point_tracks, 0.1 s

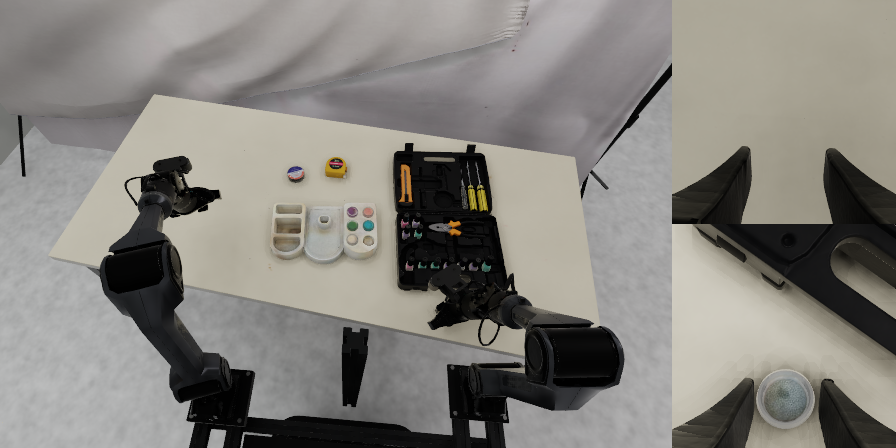R 271 206 970, -15 25 96, 86 -45 25, 36. L -358 -41 994, -8 17 98, 97 -22 11, 39. Camera 962, -2 -51 -86
0: (469.5, 305.9, 0.855)
1: (437.4, 314.0, 0.963)
2: (455.4, 302.5, 0.977)
10: (178.6, 196.2, 0.876)
11: (205.4, 205.0, 0.998)
12: (181.5, 210.0, 0.991)

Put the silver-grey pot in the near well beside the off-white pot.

0: (469.0, 305.4, 0.855)
1: (439.2, 311.9, 0.965)
2: (452.4, 303.2, 0.975)
10: (178.6, 196.1, 0.876)
11: (205.5, 204.9, 0.997)
12: (181.3, 210.0, 0.991)
